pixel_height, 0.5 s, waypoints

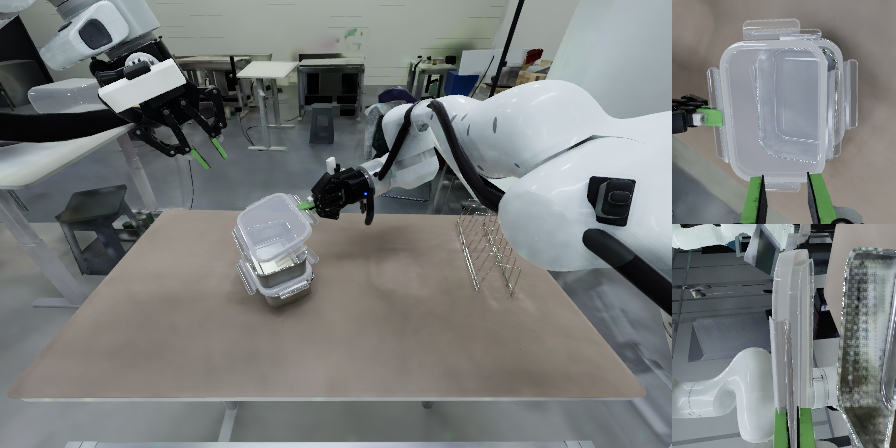R -64 366 545, -86 17 -47, 14 99 8, 4. L -200 194 443, 35 93 12, -79 36 -49, 27. Camera 566, 2 60 80, 100 -3 0

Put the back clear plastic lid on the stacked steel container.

R300213189500498502496 L213155372500500500499
